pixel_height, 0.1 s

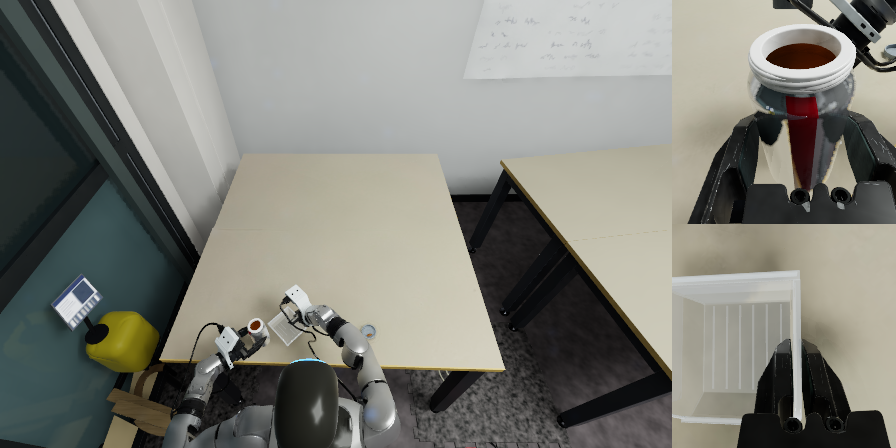R -164 1024 493, -53 77 37, 69 13 71, 5. L -263 931 394, 67 20 72, 73 -1 -68, 52. Camera 1066, -2 74 67, 100 2 0

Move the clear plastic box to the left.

R297316036501500499495 L258333135500500500459
